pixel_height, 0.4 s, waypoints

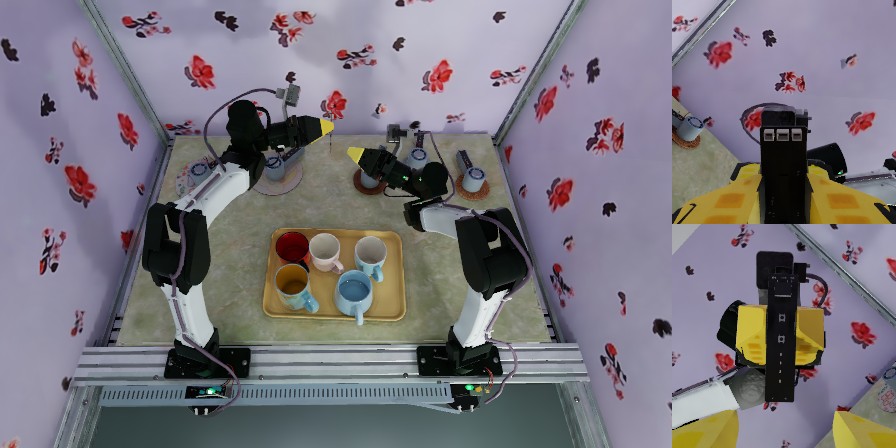R 43 639 566, -90 -30 30, -1 73 68, 47. L -14 598 604, 98 -8 16, 4 -75 -66, 19. Camera 960, 1 86 51, 100 -1 0

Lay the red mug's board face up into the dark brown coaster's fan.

R353149330501501504499 L327124372505498496481
